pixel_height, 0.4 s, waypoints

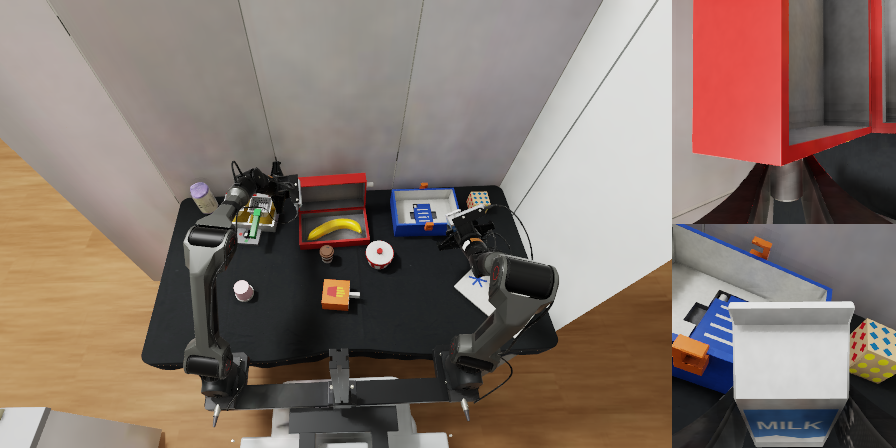R 345 914 596, -2 53 85, 91 -34 23, 42. L -176 918 745, 34 80 50, 7 50 -86, 16. Camera 1042, -2 83 55, 100 3 0

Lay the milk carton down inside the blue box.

R455211148484473451458 L290190124500500500484
